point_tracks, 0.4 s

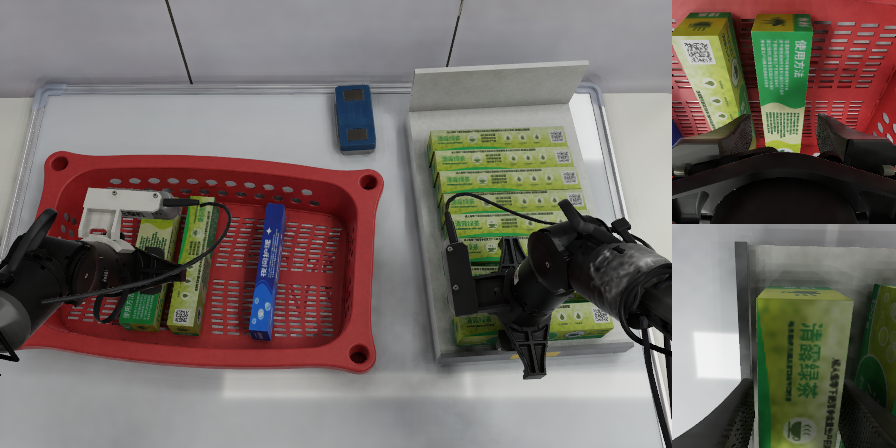R 205 124 819, -6 44 89, -6 -90 44, 44. L -253 55 838, 4 6 100, -100 -7 4, 54. Camera 868, 0 -43 -90
0: (534.3, 290.1, 0.711)
1: (506.9, 350.3, 0.804)
2: (497.9, 299.9, 0.833)
10: (97.3, 267.4, 0.718)
11: (106.0, 265.3, 0.839)
12: (163.6, 269.3, 0.836)

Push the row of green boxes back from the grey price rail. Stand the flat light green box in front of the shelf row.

0: (552.4, 284.7, 0.664)
1: (516.6, 346.3, 0.760)
2: (512.9, 292.1, 0.787)
10: (97.3, 267.5, 0.718)
11: (105.9, 265.5, 0.839)
12: (163.5, 269.6, 0.836)
